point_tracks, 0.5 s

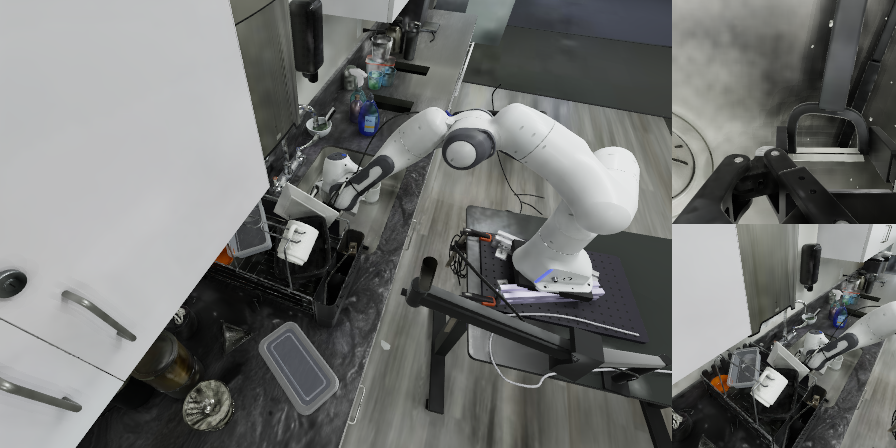R -26 29 1308, -8 75 65, -22 63 -75, 60. Camera 1067, 0 -63 -77
0: (331.7, 207.9, 1.229)
1: (331.8, 224.9, 1.338)
2: (327.2, 237.6, 1.278)

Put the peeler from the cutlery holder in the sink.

0: (331.9, 208.6, 1.237)
1: (330.9, 228.5, 1.331)
2: (328.5, 234.8, 1.301)
